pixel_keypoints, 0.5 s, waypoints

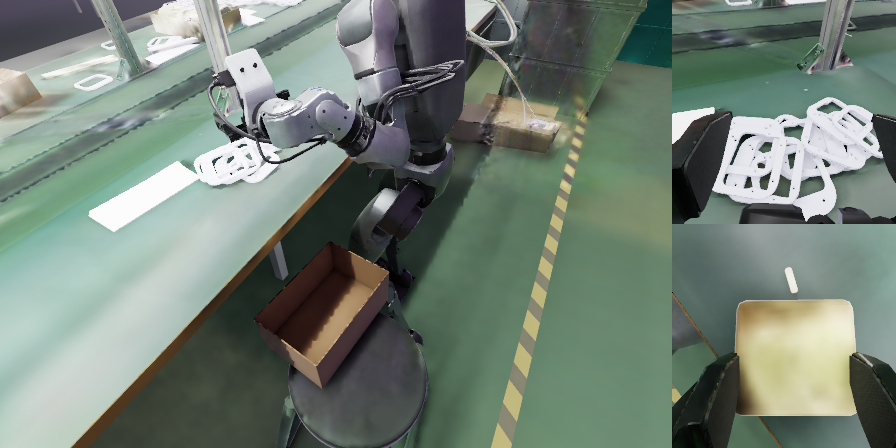R 187 -429 917, -37 75 55, -38 -66 65, 54. L -159 -197 579, -55 -39 74, 81 -48 35, 82. Camera 424, -4 -68 -73

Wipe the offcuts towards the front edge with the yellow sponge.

R593208518573280533567273504 L436346500
